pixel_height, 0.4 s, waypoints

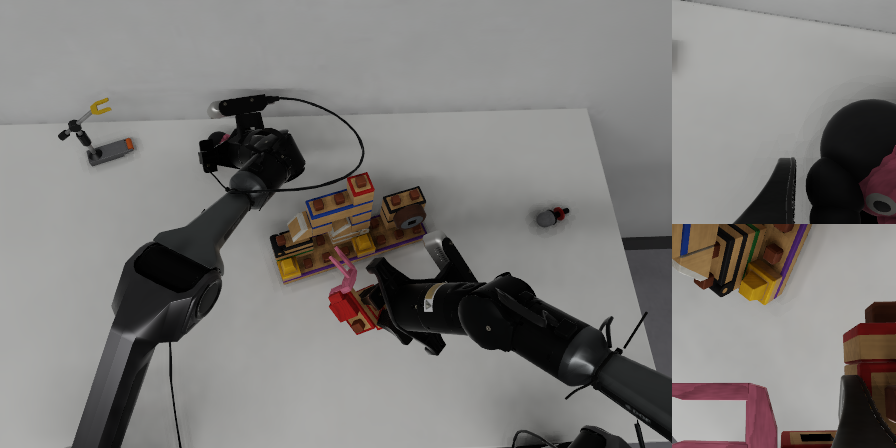R 56 714 216, -52 82 26, 57 55 -61, 31. L -189 822 539, -52 69 51, 85 34 41, 80. Camera 853, 0 90 43, 100 -1 0

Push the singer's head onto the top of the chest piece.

R374306140500500500489 L227147034500500501477
